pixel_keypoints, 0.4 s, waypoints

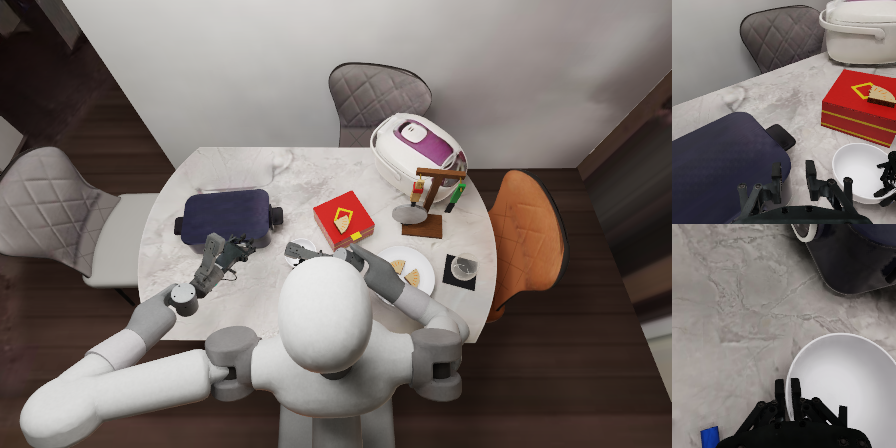R -135 150 1228, -68 15 72, 17 -92 36, 6. L -281 51 1106, 46 -60 66, 87 44 -20, 23. Camera 1202, -1 -47 -88

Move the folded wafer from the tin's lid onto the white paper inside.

R494558471469574467471554474 L417558555444520538435511528
